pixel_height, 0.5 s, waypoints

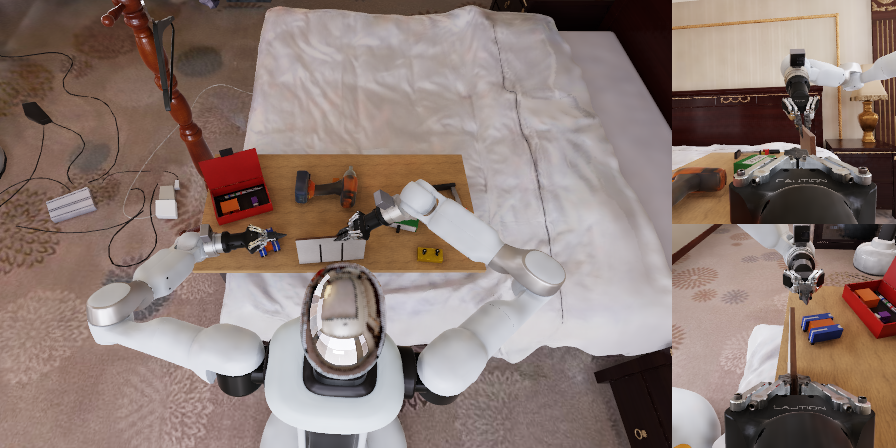R 9 1093 597, -76 64 -8, -9 2 100, 8. L -154 1094 610, 99 -9 9, 9 1 -100, 0. Camera 1376, 1 86 51, 100 -1 0

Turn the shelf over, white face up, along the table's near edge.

R358221372488507510492 L288230320478504497515
